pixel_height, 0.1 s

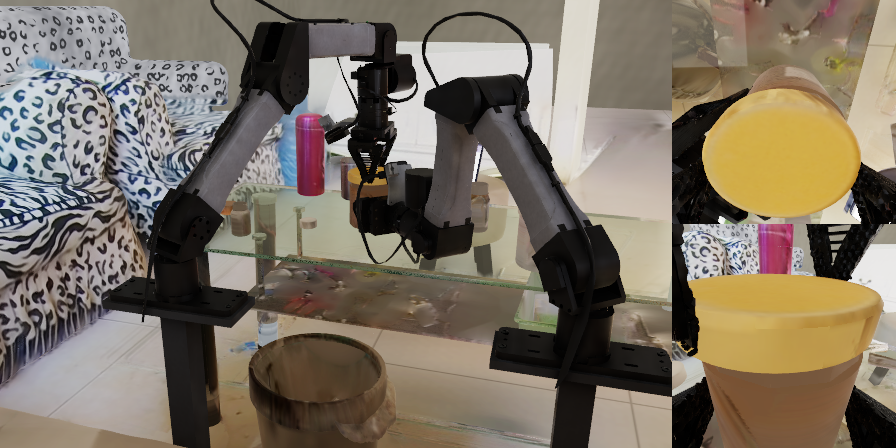R 76 365 1202, -40 4 91, 92 0 40, 83. L 72 300 1214, 2 100 0, 28 -1 96, 89. Camera 412, 0 32 95, 100 0 0

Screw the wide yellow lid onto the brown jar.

R377209039498500500459 L370182090494499504460
